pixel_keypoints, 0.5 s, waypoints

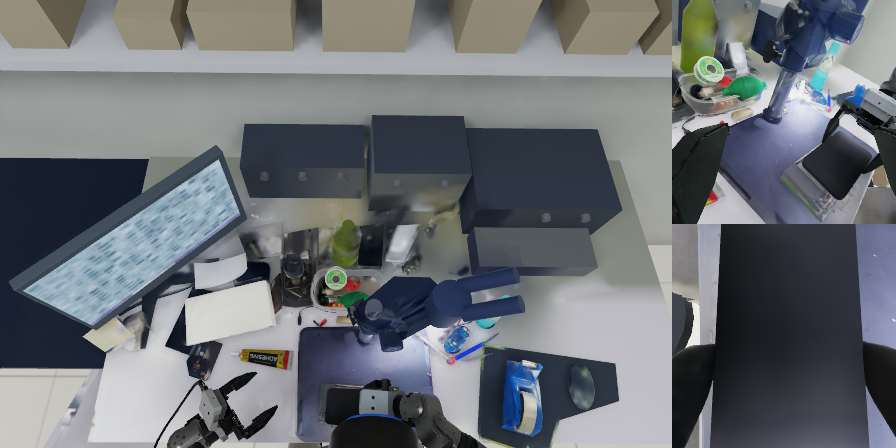R 68 409 992, -64 31 71, 6 -89 45, 77. L -146 330 877, 81 -49 33, 58 54 -61, 82. Camera 1129, 1 -43 -90

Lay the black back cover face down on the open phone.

R570774499531806504531748497 L369808497437780499410718501
